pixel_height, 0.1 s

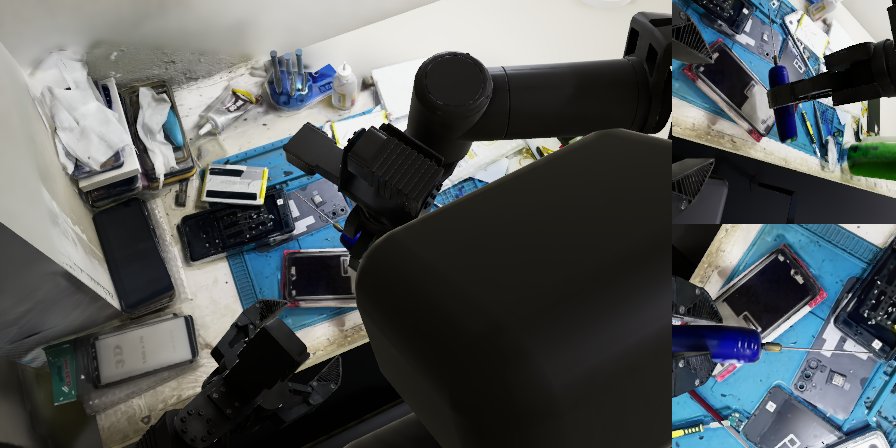R 50 798 266, -4 100 -5, 60 6 79, 26. L -32 742 147, 46 69 56, 70 12 -71, 85. Camera 862, 0 93 36, 100 0 0

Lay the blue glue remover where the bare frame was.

R327288056496501502482 L291364130503475496501
